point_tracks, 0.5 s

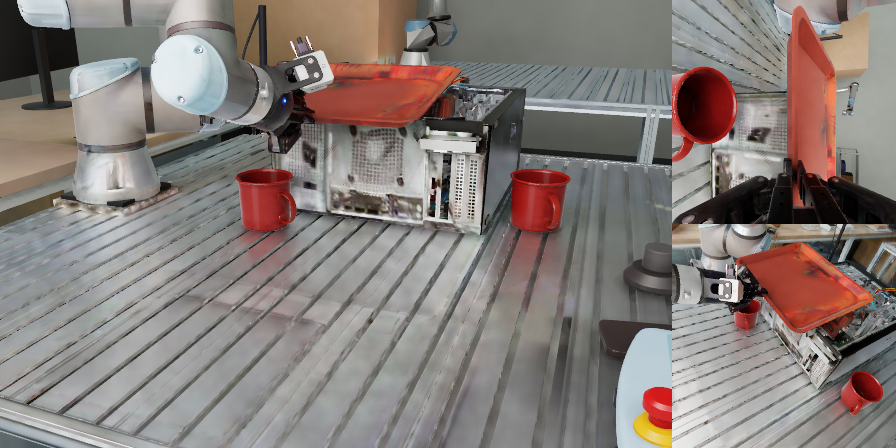R -46 -163 966, 36 -1 93, 11 -99 -6, 8. Camera 352, 0 -94 -34
0: (268.0, 102.2, 0.854)
1: (304.0, 124.7, 0.966)
2: (306.0, 105.8, 0.965)

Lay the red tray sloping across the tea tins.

0: (268.6, 105.4, 0.855)
1: (304.7, 125.6, 0.967)
2: (306.4, 109.8, 0.966)
